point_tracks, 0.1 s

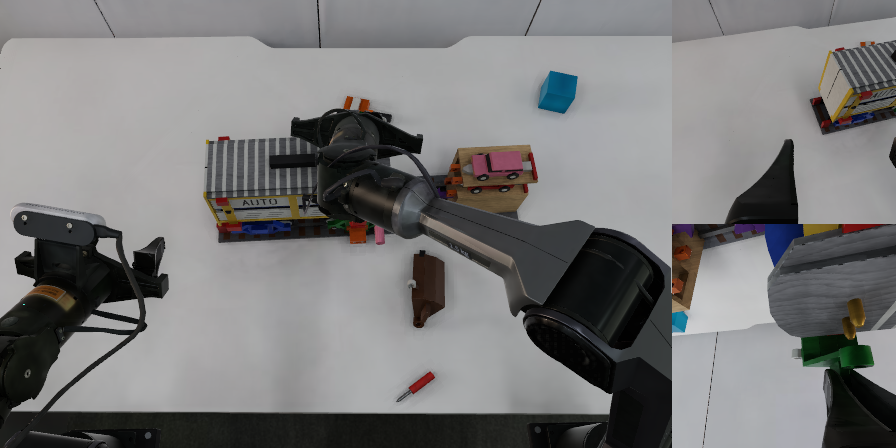R 34 -142 750, 11 -45 89, -99 -14 5, 7. L -255 23 653, 14 -45 88, 99 15 -8, 77. Camera 845, -1 -38 -92
0: (353.0, 149.5, 0.644)
1: (370.1, 122.1, 0.749)
2: (350.9, 119.6, 0.751)
10: (66.0, 300.5, 0.547)
11: (162.6, 249.3, 0.649)
12: (85.2, 236.8, 0.657)

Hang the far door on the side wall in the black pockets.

0: (352.6, 152.2, 0.647)
1: (368.5, 124.1, 0.753)
2: (354.2, 122.2, 0.754)
10: (66.1, 300.5, 0.547)
11: (163.0, 249.4, 0.649)
12: (85.1, 236.8, 0.657)
